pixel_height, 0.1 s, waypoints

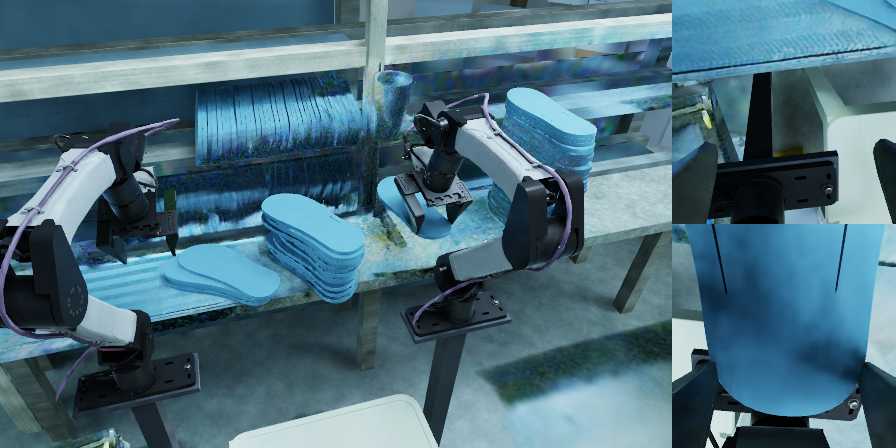R 201 626 823, -11 95 31, 93 -1 37, 78. L -353 611 711, -2 93 36, 98 -5 18, 86. Camera 780, 0 61 79, 100 0 0

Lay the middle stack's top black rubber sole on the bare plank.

R443227125506499504473 L172248173498487502501
